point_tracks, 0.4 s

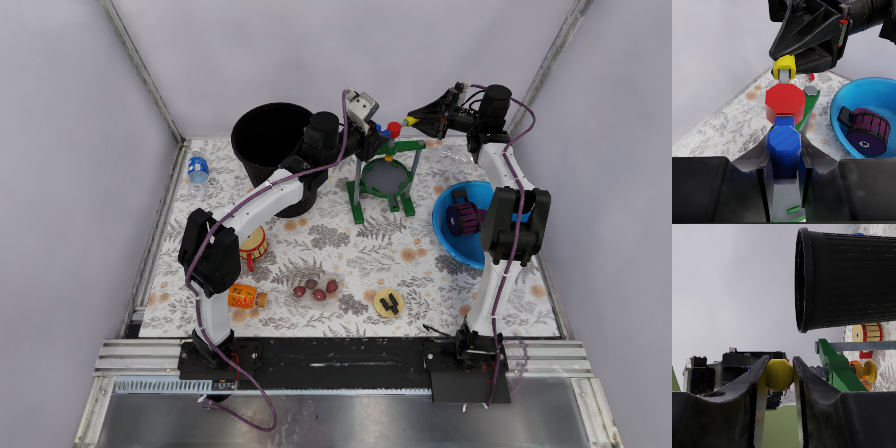R 192 -268 901, -91 -33 24, 3 53 85, 21. L 110 -212 864, 80 -49 35, 60 67 -44, 16. Camera 961, -1 -51 -86
0: (460.8, 129.7, 0.872)
1: (414.2, 110.2, 0.883)
2: (411.8, 123.2, 0.918)
10: (342.3, 156.7, 0.822)
11: (387.0, 139.9, 0.856)
12: (377.2, 131.5, 0.872)

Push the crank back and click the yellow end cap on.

0: (455.5, 132.8, 0.870)
1: (408.1, 117.0, 0.890)
2: (407.0, 123.1, 0.907)
10: (344.8, 155.9, 0.824)
11: (387.0, 136.2, 0.860)
12: (381.5, 131.6, 0.869)
